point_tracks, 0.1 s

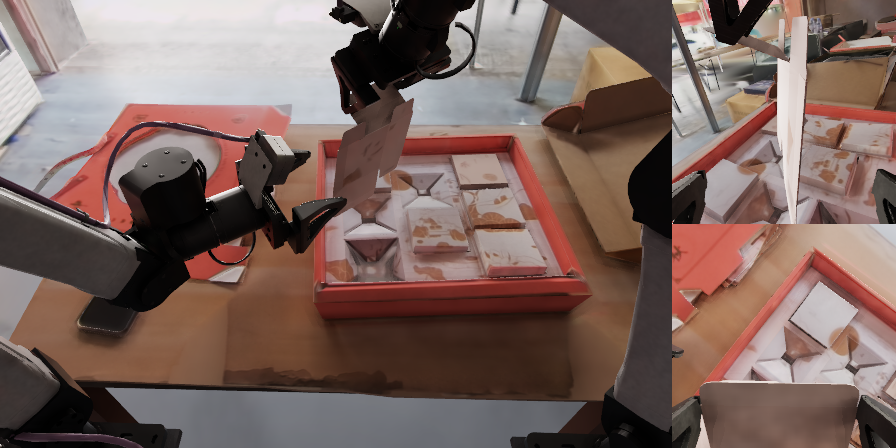R 49 -165 563, -28 32 90, 78 -47 41, 80. L -23 -56 571, 86 -38 34, 51 71 -49, 86. Camera 579, -3 -69 -73
0: (416.5, 23.0, 0.454)
1: (343.7, 107.3, 0.542)
2: (403.4, 79.1, 0.583)
10: (229.3, 215.6, 0.530)
11: (339.2, 209.4, 0.545)
12: (298.5, 154.0, 0.596)

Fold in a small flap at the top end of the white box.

0: (416.6, 23.0, 0.454)
1: (345.3, 106.5, 0.543)
2: (402.1, 79.7, 0.582)
10: (251.2, 206.3, 0.544)
11: (354.6, 191.8, 0.572)
12: (305.7, 143.2, 0.617)
